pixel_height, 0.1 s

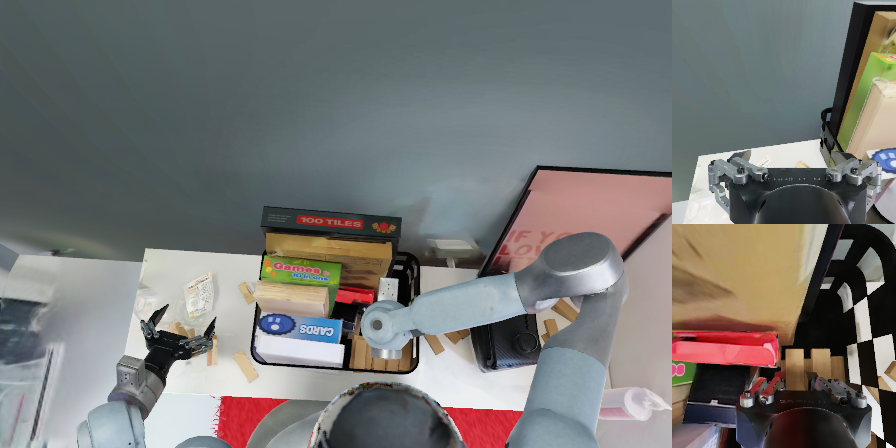R 102 1250 265, 2 96 26, 100 0 -10, 24. L -298 1064 236, 22 56 80, 97 -1 -26, 104. Camera 1284, 0 93 37, 100 0 0

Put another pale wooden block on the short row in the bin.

R379315034500500500513
